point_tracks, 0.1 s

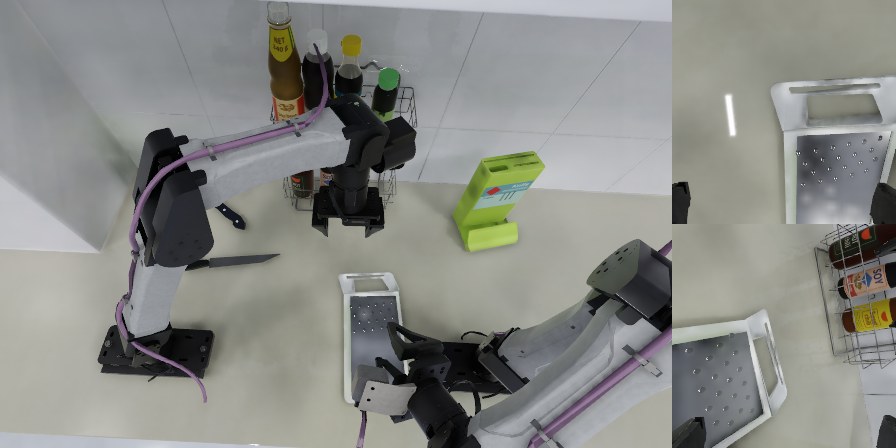R 82 193 536, -41 -43 81, 22 -90 -37, 67. L 20 13 641, -1 59 80, 100 3 -1, 70. Camera 716, 3 -50 -86
0: (437.8, 414.1, 0.439)
1: (381.2, 367.6, 0.552)
2: (396.2, 325.2, 0.520)
10: (349.7, 187.5, 0.545)
11: (370.7, 231.7, 0.641)
12: (322.9, 230.2, 0.641)

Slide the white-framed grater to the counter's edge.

0: (438.8, 437.0, 0.444)
1: (377.7, 383.2, 0.551)
2: (389.9, 345.8, 0.511)
10: (368.1, 198.4, 0.564)
11: (384.9, 243.2, 0.656)
12: (338.2, 242.7, 0.653)
